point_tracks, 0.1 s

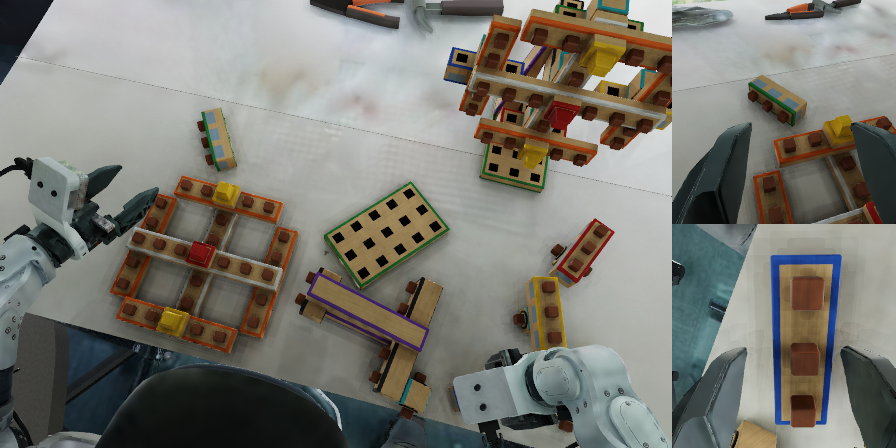R 202 212 617, -18 41 90, -19 -91 38, 54. L -250 -51 608, 51 -63 59, 85 48 -21, 56. Camera 687, 0 -38 -92
0: (551.9, 381.4, 0.510)
1: (506.9, 424.9, 0.603)
2: (488.4, 363.1, 0.631)
10: (49.5, 246.1, 0.537)
11: (156.2, 197.1, 0.600)
12: (109.4, 168.3, 0.616)

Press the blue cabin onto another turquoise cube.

0: (547.3, 382.8, 0.518)
1: (503.5, 425.3, 0.612)
2: (485.3, 363.7, 0.640)
10: (49.5, 246.1, 0.537)
11: (156.1, 197.0, 0.600)
12: (109.5, 168.4, 0.616)
